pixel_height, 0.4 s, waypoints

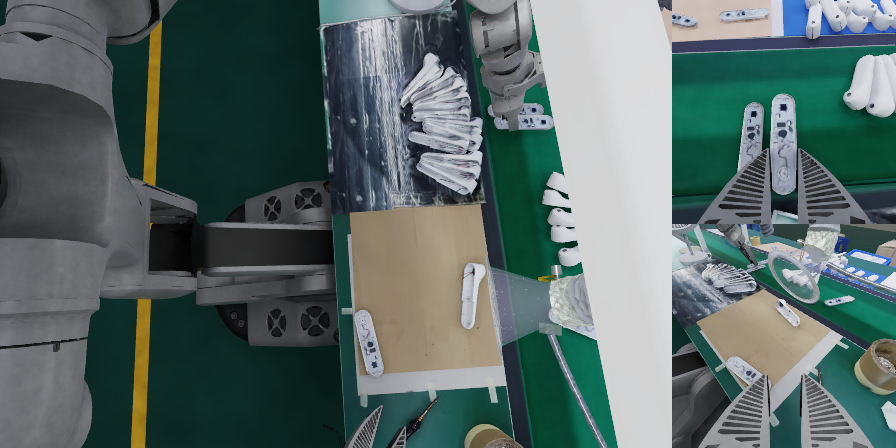R 89 696 -210, 46 71 53, 76 0 -65, 42. L 416 799 417, 46 89 -1, -1 -1 -100, 33. Base. Camera 845, 0 98 20, 100 0 0

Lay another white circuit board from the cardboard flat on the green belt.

R388425149500500500501 L513123026500500500497 B500500500
